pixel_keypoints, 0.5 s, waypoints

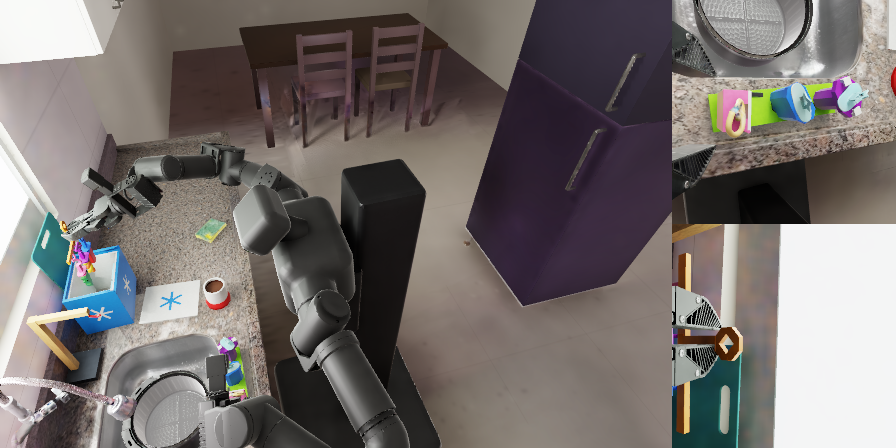R -749 23 1128, -88 48 7, -31 -66 69, 14. L -262 460 1022, -9 29 95, 98 -12 13, 63. Camera 1164, 0 -73 -69

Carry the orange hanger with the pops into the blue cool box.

R258484514222517518223510509 L390780500413765500383774501
